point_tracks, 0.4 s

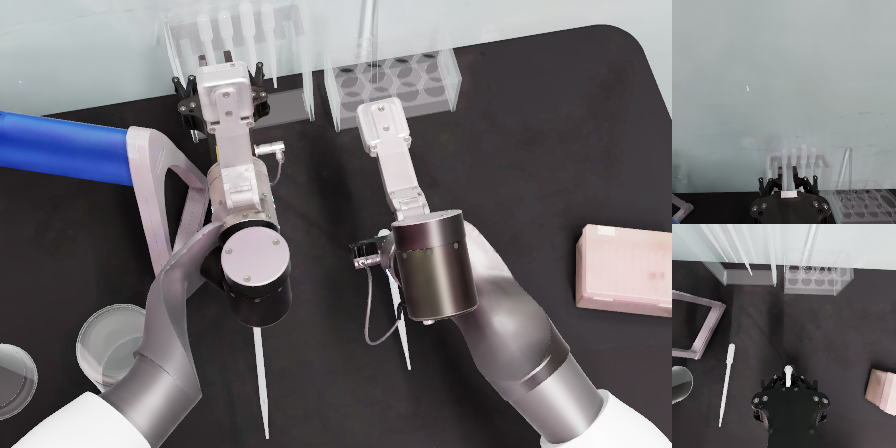R 54 21 983, -10 -6 99, 97 -21 9, 7. L -123 -161 934, -21 -82 53, 98 -19 9, 19. Camera 1002, 0 -41 -91
0: (405.9, 252.8, 0.864)
1: (374.1, 245.7, 0.982)
2: (397.9, 240.5, 0.985)
10: (234.4, 159.8, 0.871)
11: (235.8, 64.9, 0.936)
12: (198.3, 71.5, 0.932)

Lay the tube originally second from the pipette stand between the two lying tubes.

0: (402.2, 262.5, 0.904)
1: (376.2, 260.0, 1.022)
2: (393.4, 256.3, 1.024)
10: (225.7, 135.5, 0.887)
11: (225.4, 44.3, 0.952)
12: (193.2, 49.9, 0.949)
